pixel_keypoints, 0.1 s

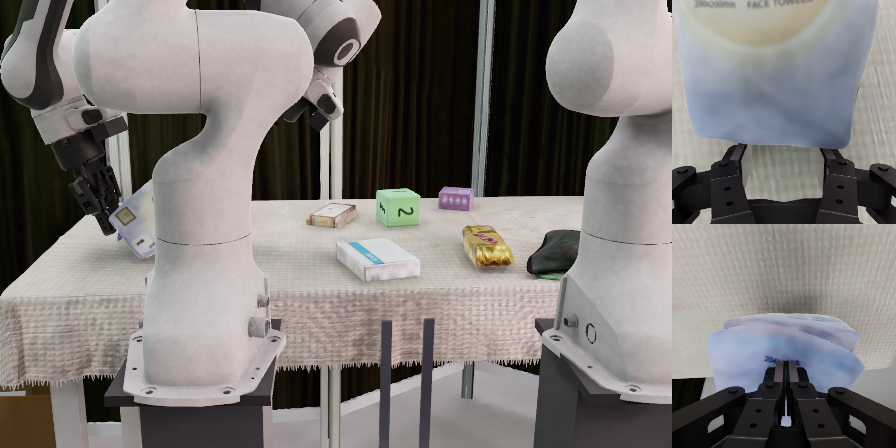R -168 -110 1199, -65 72 23, -5 26 -96, 1. L -381 -5 1236, 36 91 22, -5 26 -96, 43. Camera 375, 0 -97 -26

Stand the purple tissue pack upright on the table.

R422303486379388483377391487 L243406491268510493280497489
